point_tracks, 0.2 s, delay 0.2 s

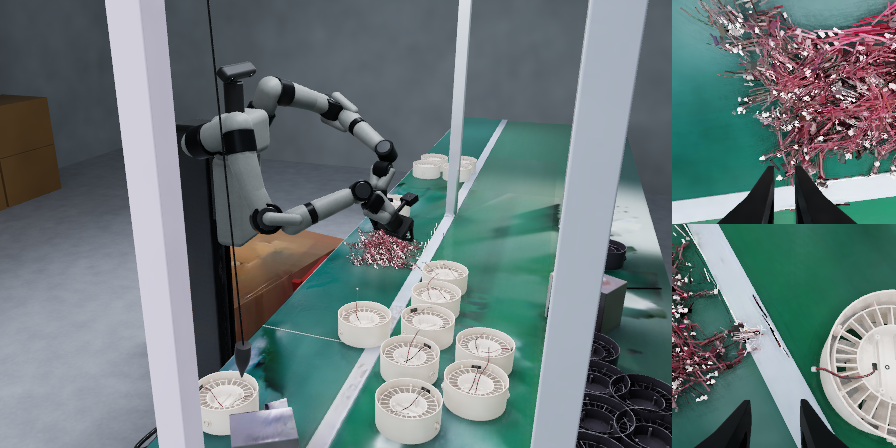R 224 42 1923, 51 50 70, 68 26 -69, 25. L 138 9 2046, 0 94 34, 50 -29 81, 10. Camera 845, 0 -94 -34
0: (390.4, 217.8, 1.839)
1: (402.3, 235.3, 1.938)
2: (413.1, 239.3, 1.907)
10: (378.3, 192.2, 2.005)
11: (379.4, 225.3, 2.058)
12: (375.3, 228.0, 2.034)

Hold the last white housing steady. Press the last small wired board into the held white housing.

done
